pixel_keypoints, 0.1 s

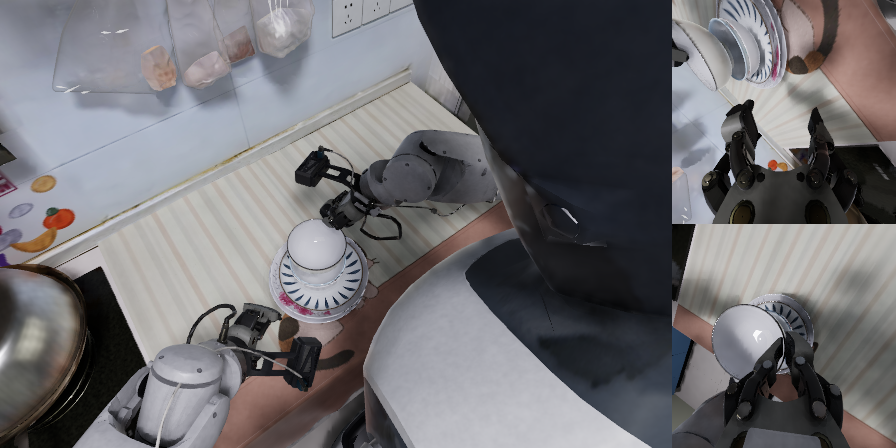R -17 -5 785, -58 34 74, 41 -66 63, 3. L -129 186 674, 17 -3 99, -23 97 7, 69. Camera 815, 0 -54 -84

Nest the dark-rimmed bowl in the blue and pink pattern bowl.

R529469523489508523493498518 L395700500419701500430623500
